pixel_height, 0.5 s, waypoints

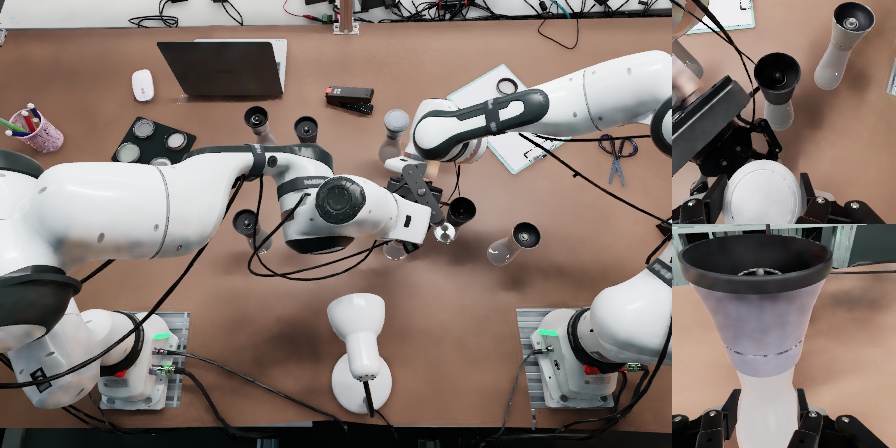R 134 976 274, -24 53 -81, -96 0 28, 50. L 139 825 274, 42 88 20, 43 0 -91, 63. Camera 1044, -2 95 32, 100 2 0

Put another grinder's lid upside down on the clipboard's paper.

R402231085501499499538 L410221235506503500460
